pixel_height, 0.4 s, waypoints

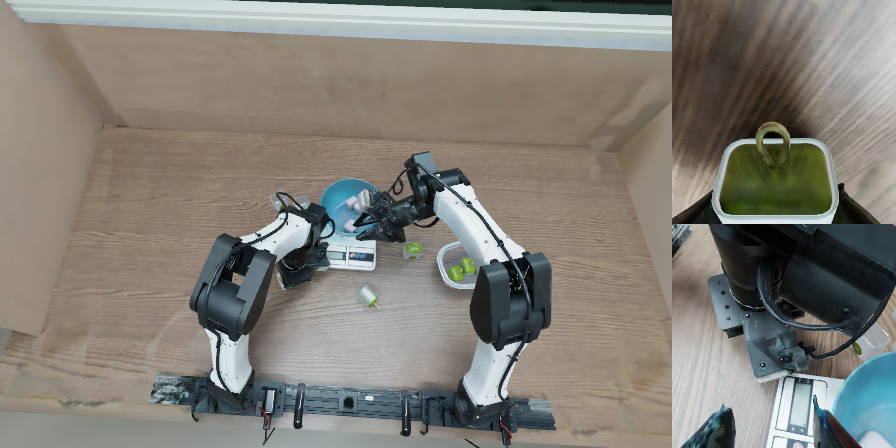R 51 735 362, -83 54 -13, -13 6 99, 33. L -131 899 308, -28 95 -13, 40 -1 -91, 45. Camera 928, 0 89 46, 100 0 0

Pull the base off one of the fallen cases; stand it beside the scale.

R360231193500500500501 L289271070512506462455
